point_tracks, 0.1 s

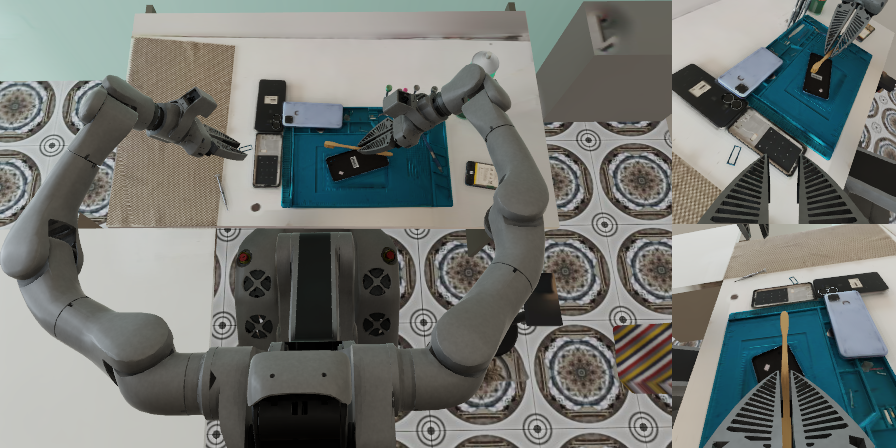R 72 -198 1288, -68 29 67, 3 -90 43, 9. L -242 -181 1221, 54 16 83, 52 71 -47, 33. Camera 1244, 1 -31 -95
0: (399.3, 127.9, 1.207)
1: (363.7, 152.2, 1.281)
2: (363.8, 142.7, 1.294)
10: (200.0, 135.4, 1.121)
11: (242.1, 157.3, 1.208)
12: (232.9, 143.4, 1.233)

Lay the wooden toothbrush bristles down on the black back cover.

0: (402.8, 127.6, 1.210)
1: (370.9, 151.2, 1.296)
2: (370.4, 144.4, 1.302)
10: (202.9, 127.8, 1.112)
11: (237.5, 153.3, 1.212)
12: (229.7, 136.0, 1.230)
